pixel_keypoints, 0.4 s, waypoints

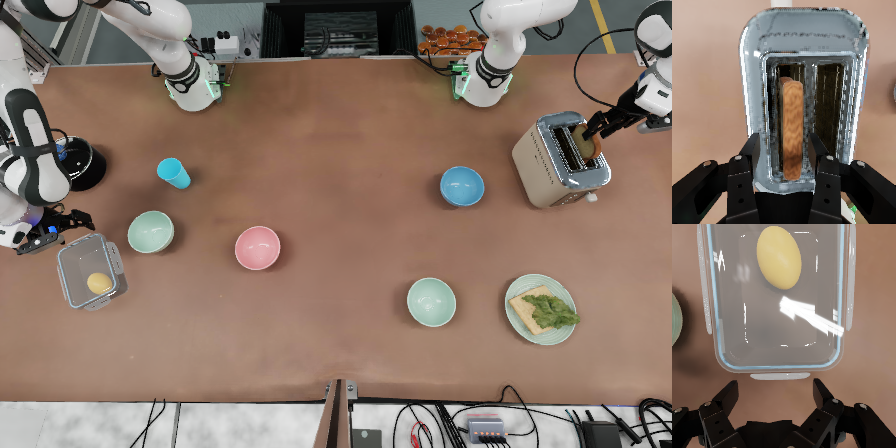R -783 32 1027, 2 32 95, -88 45 -13, 89. L 714 -246 927, -5 35 94, -99 12 -10, 50. Camera 1038, -2 -32 -95

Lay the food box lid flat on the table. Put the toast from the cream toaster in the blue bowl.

R216504511264511510231535510 L790335518741378515763374517
